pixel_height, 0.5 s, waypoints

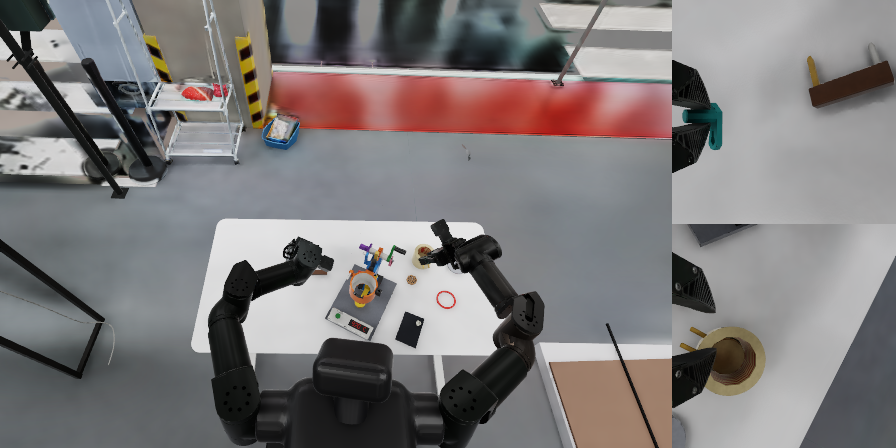R 377 1282 718, -26 87 42, 85 0 52, 35. L -169 1327 698, -36 91 22, -25 13 -96, 12. Camera 1399, 2 83 56, 100 -2 0

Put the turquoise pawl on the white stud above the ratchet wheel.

R425257117500500500500 L309250103523540457488
